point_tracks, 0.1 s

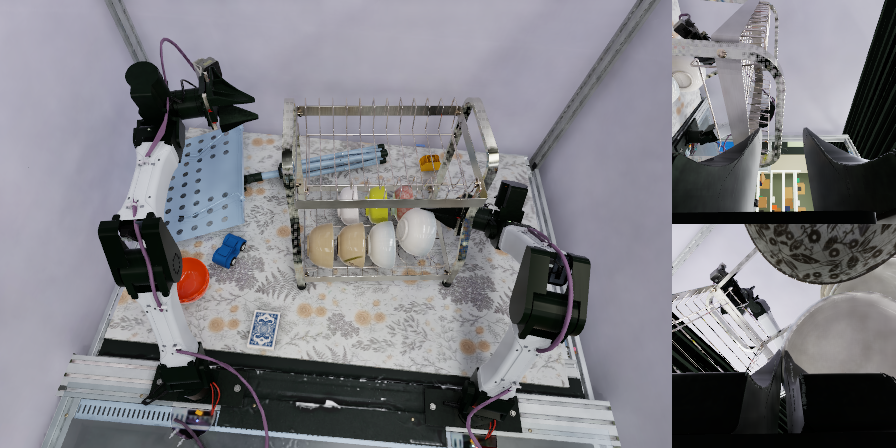R 218 -35 932, -91 -27 32, -14 92 38, 5. L -170 -232 772, 98 -17 10, -2 -57 -82, 37. Camera 954, 2 -52 -85
0: (478.6, 222.8, 0.894)
1: (428.3, 204.8, 0.927)
2: (426.0, 214.3, 0.937)
10: (188.4, 115.6, 0.760)
11: (247.1, 94.7, 0.748)
12: (252.8, 118.3, 0.795)

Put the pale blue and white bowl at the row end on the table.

0: (485.4, 214.2, 0.885)
1: (432.8, 200.7, 0.918)
2: (431.3, 208.9, 0.924)
10: (192.2, 115.7, 0.754)
11: (251.7, 96.5, 0.739)
12: (257.1, 119.5, 0.788)
